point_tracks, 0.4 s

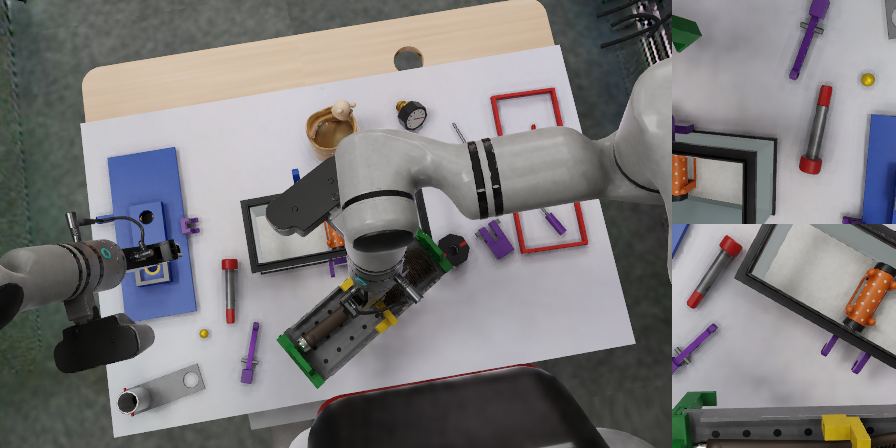R 47 91 786, 5 34 94, 75 -63 19, 7. L -222 39 830, 25 -4 97, -93 26 25, 15. Camera 984, 0 -18 -98
0: (375.1, 270.5, 0.674)
1: (366.0, 304.4, 0.783)
2: (382.4, 290.0, 0.789)
10: (112.6, 263.3, 0.714)
11: (155.1, 257.2, 0.835)
12: (178.5, 250.6, 0.826)

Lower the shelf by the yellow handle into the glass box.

0: (364.3, 255.3, 0.674)
1: (361.3, 281.3, 0.788)
2: (364.9, 265.9, 0.793)
10: (101.3, 264.0, 0.715)
11: (145.9, 256.6, 0.835)
12: (168.3, 249.2, 0.826)
